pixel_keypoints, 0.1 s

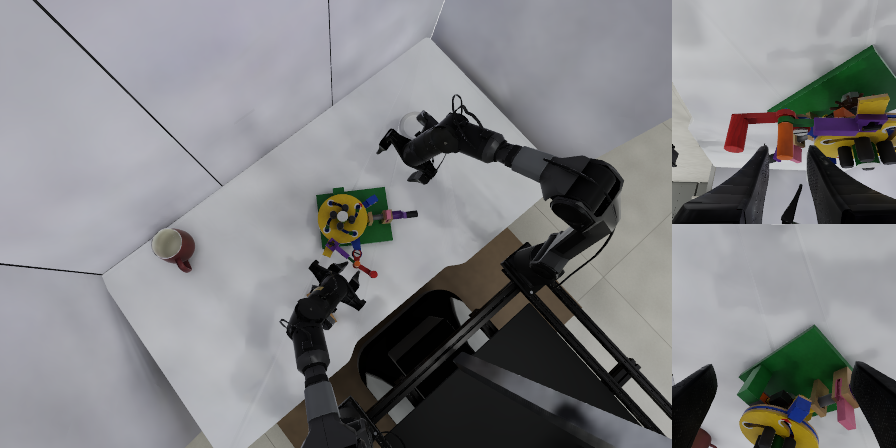R 152 -152 928, -34 13 93, 76 62 19, 99. L 31 113 877, 42 -32 85, -76 -63 13, 28. Camera 1022, 0 -20 -98

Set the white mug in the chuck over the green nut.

R594373504550368502592400513 L491608500505560501522583500
